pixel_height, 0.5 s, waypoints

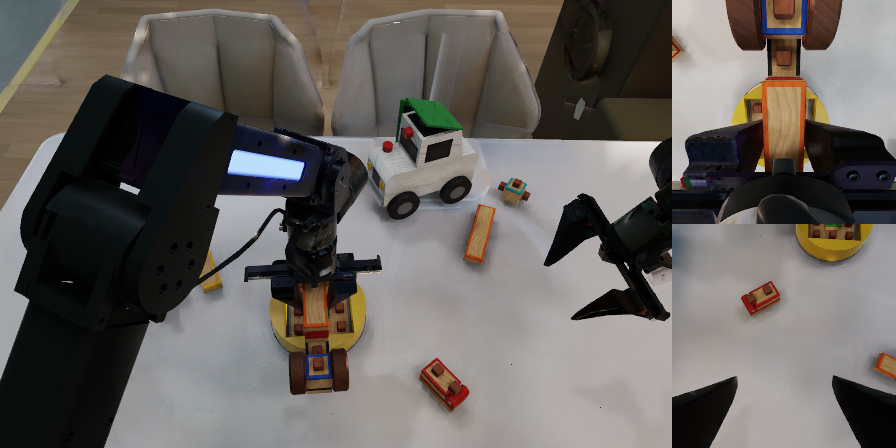R 285 527 341, -49 87 -7, -14 0 99, 77. L -29 597 357, -1 100 -6, -100 -1 -8, 31. Camera 702, 0 76 64, 100 0 0

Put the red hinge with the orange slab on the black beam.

R565287175500500500501 L319308090502500499469
